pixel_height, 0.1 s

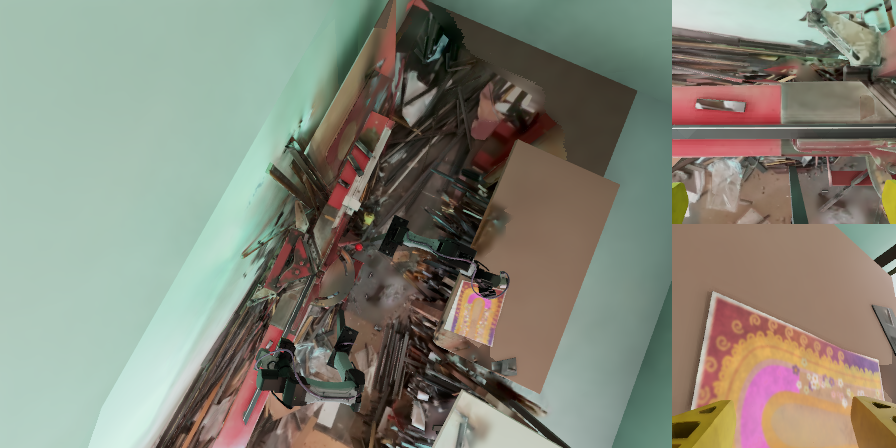R 776 1455 -201, 68 51 -53, -17 -59 -79, 54. L -239 1183 -410, -41 89 19, 41 0 91, 94. Camera 1578, 0 100 9, 100 0 0

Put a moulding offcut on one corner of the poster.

R494292135499500498501 L276354395
